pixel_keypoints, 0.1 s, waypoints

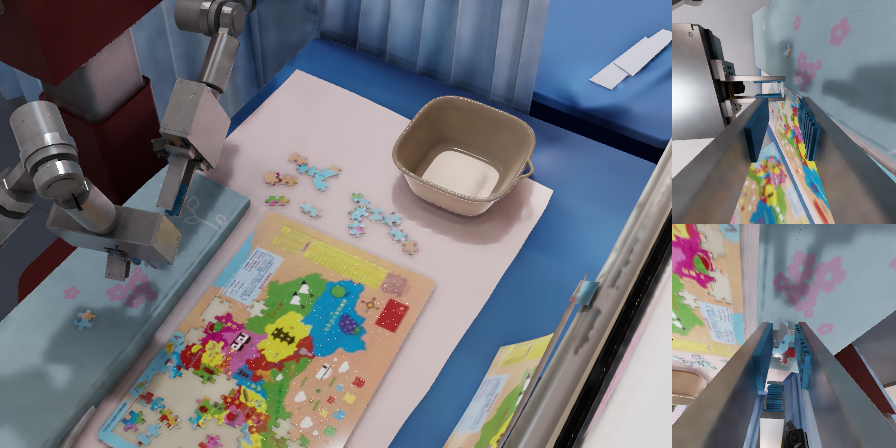R -270 47 1187, 10 32 94, -97 -18 16, 19. L -240 -30 1213, -28 94 -20, 13 24 96, 26. Camera 1051, 0 -63 -77

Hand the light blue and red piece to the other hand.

R283510500323552500301546499 L360358499340476497331465501
